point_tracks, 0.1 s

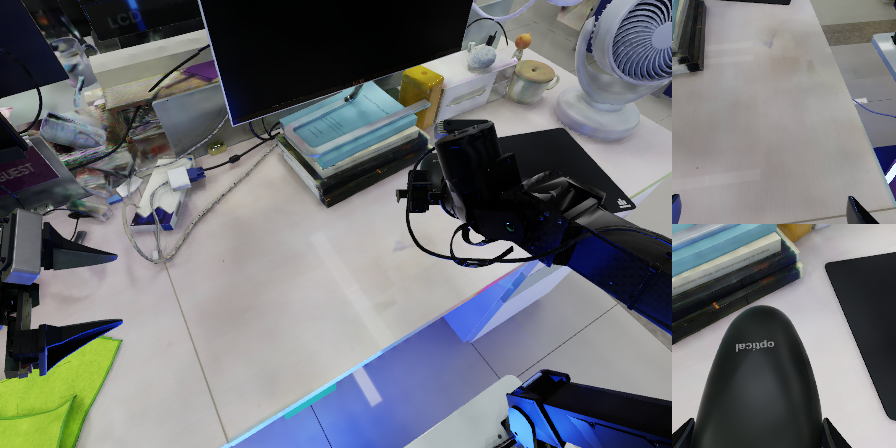R 171 -60 582, 2 -25 97, 100 -1 -2, 64. L -266 76 430, 80 1 60, 38 76 -53, 87. Camera 600, 0 -60 -80
0: (469.9, 200.2, 0.466)
1: (417.8, 186.1, 0.583)
2: (471.9, 185.5, 0.581)
10: (-37.8, 301.8, 0.359)
11: (110.2, 331.6, 0.402)
12: (104.8, 253.1, 0.458)

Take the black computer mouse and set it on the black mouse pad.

0: (478.6, 192.5, 0.476)
1: (452.5, 177.3, 0.593)
2: (480.4, 181.3, 0.586)
10: (-38.0, 301.9, 0.358)
11: (110.1, 332.2, 0.402)
12: (104.7, 252.8, 0.458)
